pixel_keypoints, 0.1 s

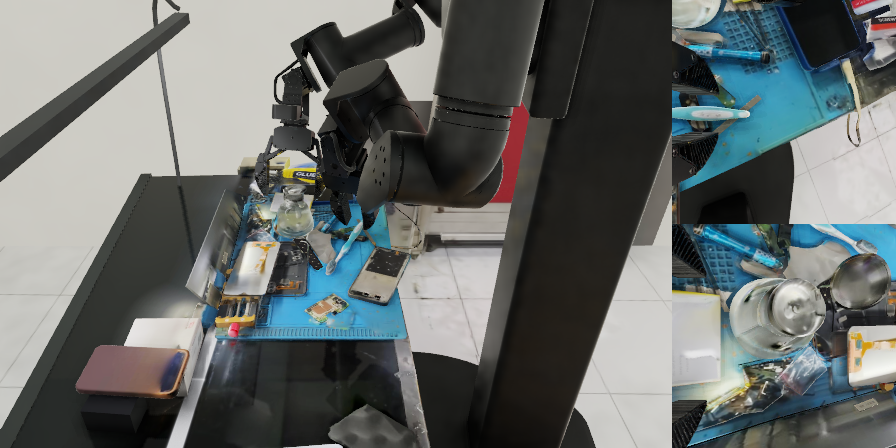R -97 -49 1159, -7 99 12, -99 -8 9, 100. L 41 -10 1069, 13 63 77, 92 21 -33, 34. Camera 611, 0 -84 -54

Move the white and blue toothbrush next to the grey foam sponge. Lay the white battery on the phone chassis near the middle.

R458386503482474503430467503 L514435502531501503509493501
